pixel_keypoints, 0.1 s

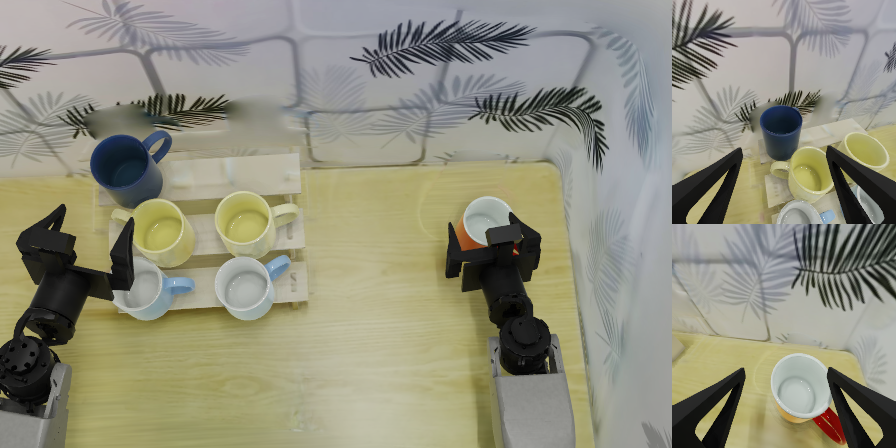R 218 2 1206, -16 -78 61, 99 -16 4, 89. L -307 -5 1029, 21 -82 53, 98 21 -6, 89. Camera 1292, 0 -26 -96

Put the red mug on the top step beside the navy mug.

R671602504612512504686496504 L225616500304509500219480500
